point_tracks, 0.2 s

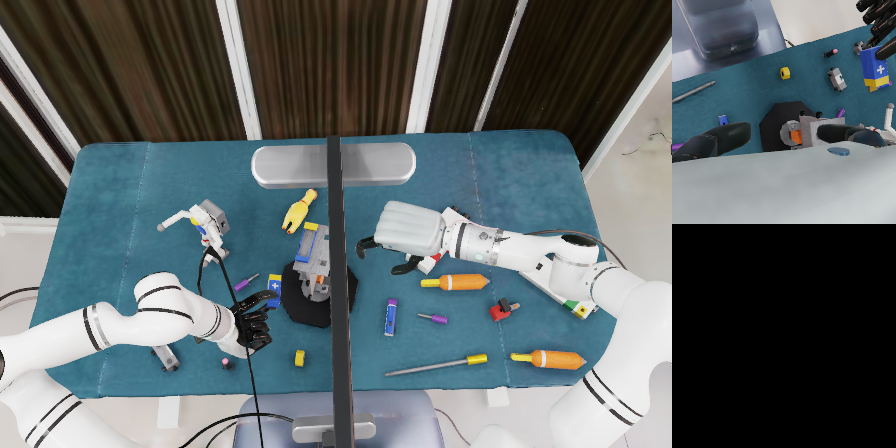R 76 67 950, -40 65 65, -89 -43 -13, 53, tips -12 91 130, -26 133 150, -24 69 86, -40 74 74, -55 78 62. L -115 137 1005, 68 -48 55, -23 57 79, 27, tips -13 95 120, 3 121 150, 10 72 83, 28 75 80, 45 79 71. Camera 1238, -1 -49 -87
0: (413.6, 217.5, 0.873)
1: (398.0, 271.4, 0.955)
2: (360.8, 253.7, 0.946)
3: (-0.012, 0.091, 0.130)
4: (-0.026, 0.133, 0.150)
5: (-0.024, 0.069, 0.086)
6: (-0.040, 0.074, 0.074)
7: (-0.055, 0.078, 0.062)
10: (222.0, 337.3, 0.938)
11: (272.1, 304.4, 1.023)
12: (275.7, 292.4, 0.986)
13: (-0.013, 0.095, 0.120)
14: (0.003, 0.121, 0.150)
15: (0.010, 0.072, 0.083)
16: (0.028, 0.075, 0.080)
17: (0.045, 0.079, 0.071)

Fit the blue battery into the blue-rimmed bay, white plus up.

0: (389.5, 211.8, 0.856)
1: (380.9, 266.2, 0.940)
2: (343.0, 253.2, 0.931)
10: (238.5, 335.5, 0.921)
11: (290.8, 300.6, 0.994)
12: (292.1, 294.7, 0.979)
